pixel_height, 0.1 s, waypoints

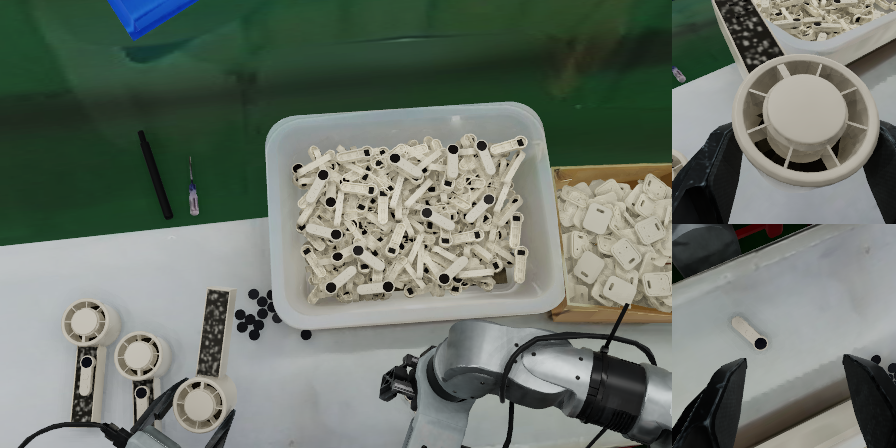R 81 752 1, -26 94 -22, -94 -20 29, 53. L -143 754 -1, 52 31 80, 84 1 -54, 56. Camera 867, 0 97 26, 100 0 0

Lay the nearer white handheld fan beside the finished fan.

R416405094509476493501 L204403113500500500486
